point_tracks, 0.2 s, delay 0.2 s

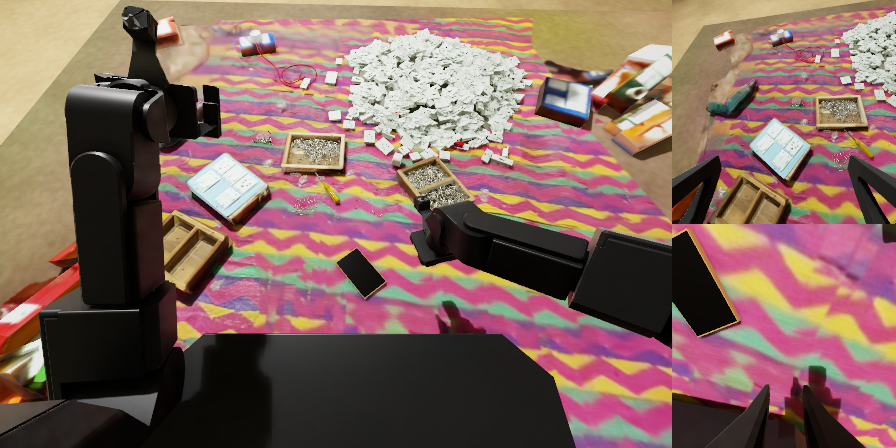R 203 77 657, 0 49 87, 97 -23 12, 25. L -238 -185 457, -9 -45 89, 99 6 13, 99. Base. Camera 751, -1 -49 -87
0: (445.6, 233.7, 0.553)
1: (419.0, 261.4, 0.655)
2: (437.7, 256.5, 0.660)
10: (141.6, 112.8, 0.350)
11: (220.8, 107.4, 0.464)
12: (138.1, 98.5, 0.449)
base: (0.000, 0.000, 0.000)

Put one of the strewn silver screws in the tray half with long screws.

0: (445.6, 233.7, 0.553)
1: (419.0, 261.4, 0.655)
2: (437.8, 256.5, 0.660)
10: (141.7, 112.8, 0.350)
11: (220.8, 107.5, 0.464)
12: (138.3, 98.6, 0.449)
base: (0.020, -0.001, 0.002)
